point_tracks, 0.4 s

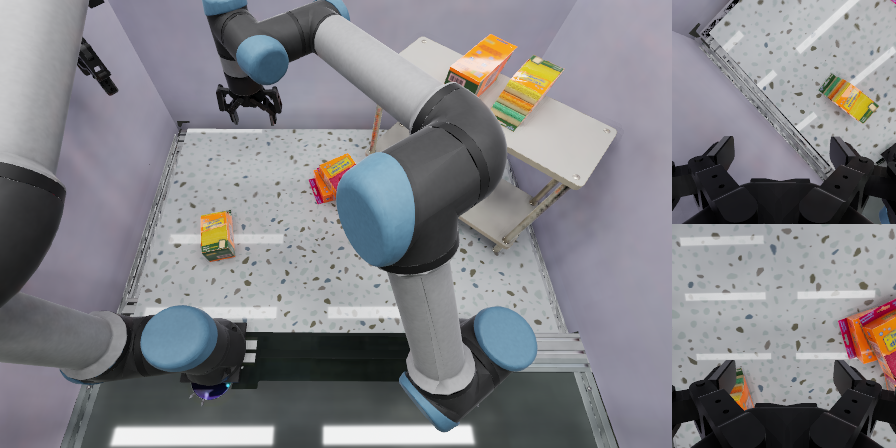R -206 -261 818, -3 47 88, 100 3 2, 85. L -478 -291 651, 1 47 88, 75 58 -32, 85. Camera 852, 0 -48 -88
0: (244.4, 80.4, 0.712)
1: (233.9, 120.4, 0.816)
2: (275.4, 121.9, 0.819)
10: (53.4, 18.9, 0.546)
11: (113.5, 91.9, 0.635)
12: (86.6, 69.2, 0.668)

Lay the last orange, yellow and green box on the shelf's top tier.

0: (215.8, 129.5, 0.732)
1: (209.0, 164.6, 0.834)
2: (250.1, 162.4, 0.841)
10: (53.2, 18.8, 0.545)
11: (113.5, 91.8, 0.635)
12: (86.5, 69.1, 0.668)
